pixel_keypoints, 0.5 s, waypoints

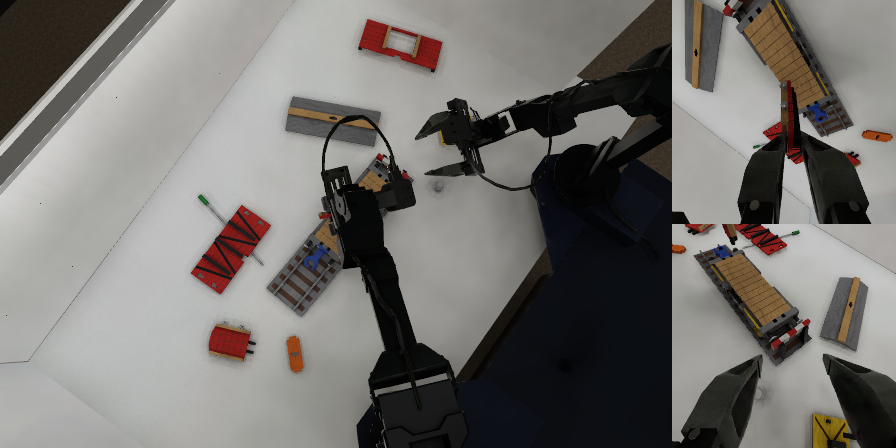R 182 -139 1224, -75 25 62, -22 -97 13, 69. L -6 -13 1105, -18 9 98, 26 97 -4, 12. Camera 1280, 0 -21 -98

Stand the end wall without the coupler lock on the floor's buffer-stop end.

R643366506597434500585369507 L515463498507485499503470499
